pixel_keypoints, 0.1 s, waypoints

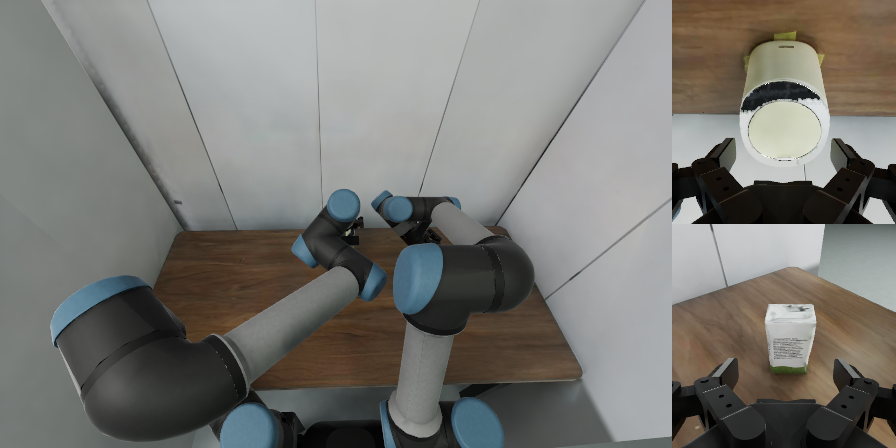R 347 129 972, 68 73 5, -61 60 -52, 85. L 9 10 930, -3 19 98, -100 2 -4, 85. Camera 926, 1 -65 -76

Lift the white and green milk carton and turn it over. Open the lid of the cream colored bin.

R580522500609547497598575502 L504493502490506504517505499
